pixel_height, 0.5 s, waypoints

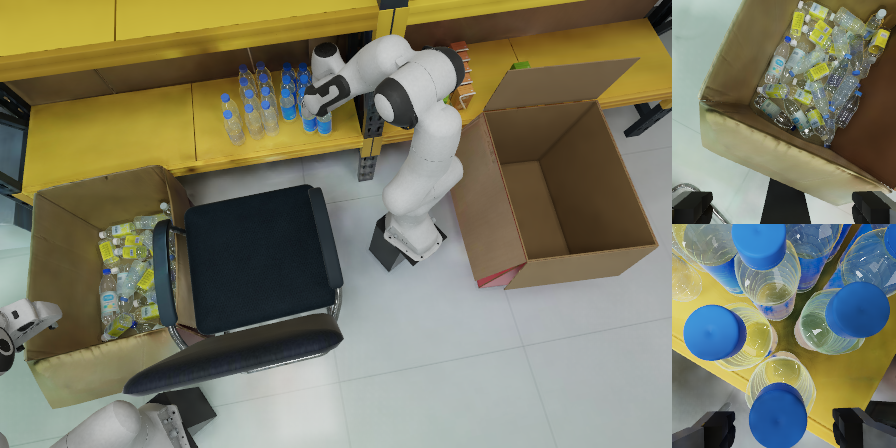R -40 1187 890, -3 100 3, 74 0 67, 56. L -782 1045 69, 0 100 -2, 78 1 62, 78. Camera 1734, 0 94 34, 100 0 0

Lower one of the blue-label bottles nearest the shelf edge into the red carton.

R324108535500500499502 L035337689
